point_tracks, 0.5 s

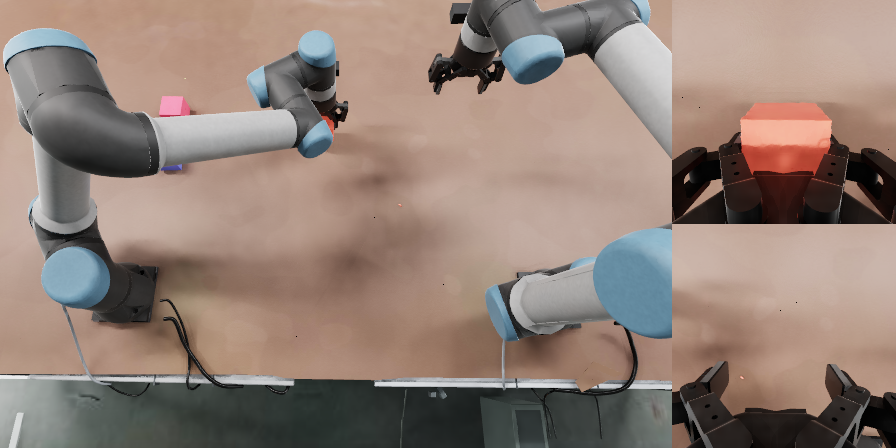R 266 -293 908, 2 31 95, 100 -1 -1, 85. L -37 -269 1128, 0 32 95, 100 0 0, 54. Camera 1060, -1 -32 -95
0: (475.4, 50.0, 0.794)
1: (434.5, 89.5, 0.909)
2: (483.0, 89.0, 0.908)
10: (320.6, 97.3, 1.014)
11: (336.1, 124.3, 1.128)
12: (308.5, 124.3, 1.128)

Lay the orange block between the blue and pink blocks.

0: (475.5, 49.9, 0.794)
1: (434.6, 89.4, 0.909)
2: (483.1, 88.9, 0.908)
10: (309.5, 89.5, 0.987)
11: (319.0, 117.8, 1.101)
12: (305.9, 117.9, 1.101)
